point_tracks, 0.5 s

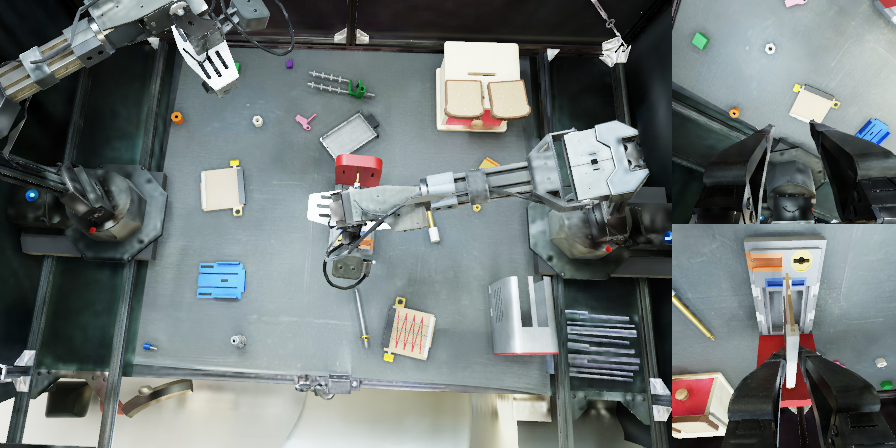R 34 -29 941, 3 0 100, -99 -11 3, 9. L -202 -241 874, 7 22 97, 54 81 -22, 31. Camera 1035, -1 -26 -97
0: (354.9, 205.7, 0.821)
1: (362.4, 208.9, 0.941)
2: (346.9, 207.2, 0.941)
10: (193.5, 43.8, 0.757)
11: (225.0, 94.6, 0.868)
12: (210.4, 72.2, 0.879)

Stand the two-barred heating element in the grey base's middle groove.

0: (355.4, 203.9, 0.826)
1: (360.5, 207.1, 0.946)
2: (349.7, 205.9, 0.947)
10: (194.1, 44.1, 0.758)
11: (225.4, 95.1, 0.869)
12: (210.6, 72.3, 0.880)
